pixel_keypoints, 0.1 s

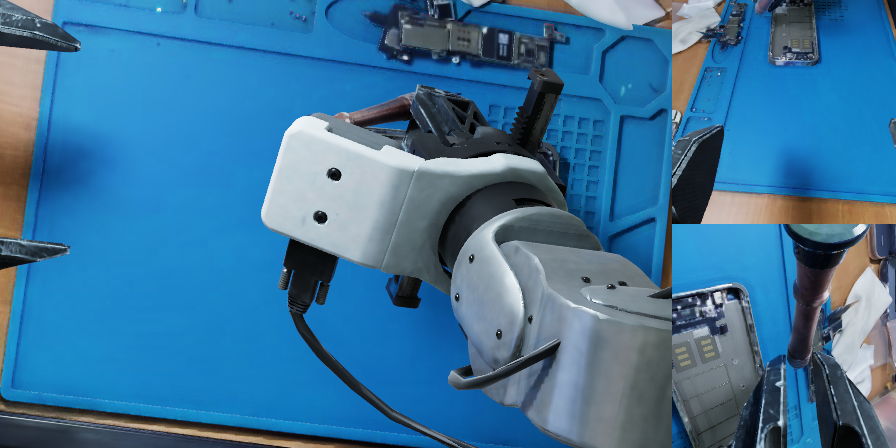R 40 -49 669, -23 -50 83, 28 -85 -44, 11. L -122 -34 619, 81 10 58, -6 99 -9, 81. Camera 708, 12 -7 -99

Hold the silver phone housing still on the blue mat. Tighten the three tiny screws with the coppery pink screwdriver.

R652500496573343497579283503 L069322502208568501227203502
